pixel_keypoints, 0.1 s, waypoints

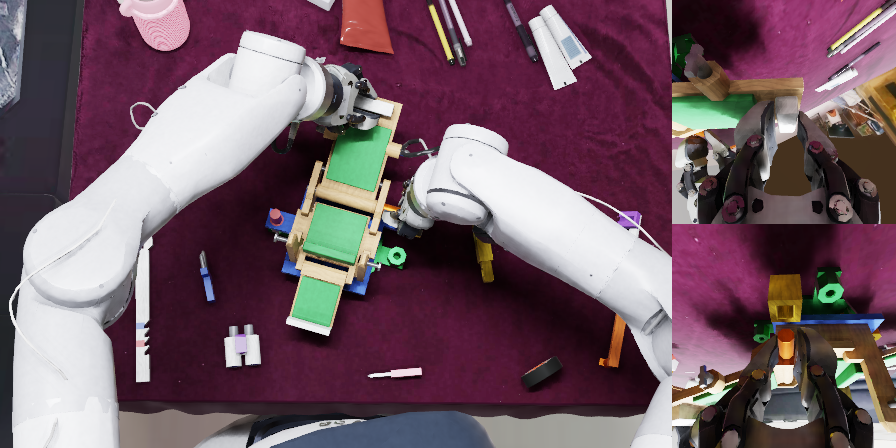R 94 -16 1275, -22 17 96, -30 93 -23, 14. L 43 -167 1252, 52 -1 86, 25 -95 -16, 19. Camera 1326, 0 -24 -97

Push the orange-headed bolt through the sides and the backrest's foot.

R592459500566475499562494501 L485306501532311502528331500
